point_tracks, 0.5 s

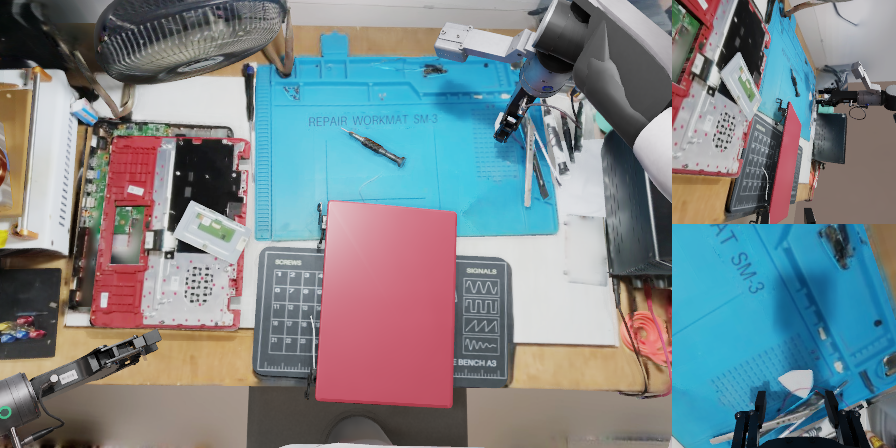R 262 -163 995, 0 21 98, 47 -86 19, 55. L -237 150 823, 81 -32 50, 38 -37 -85, 33. Camera 987, 0 -21 -98
0: (532.8, 82.7, 0.878)
1: (498.9, 136.8, 0.988)
2: (519.8, 95.5, 1.002)
10: (48.5, 385.8, 0.763)
11: (149.8, 338.9, 0.800)
12: (143.9, 348.2, 0.845)

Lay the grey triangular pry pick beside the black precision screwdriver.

0: (529.3, 87.5, 0.898)
1: (496.3, 140.0, 1.008)
2: (517.0, 99.3, 1.022)
10: (48.5, 385.9, 0.763)
11: (149.9, 338.9, 0.800)
12: (143.9, 348.5, 0.846)
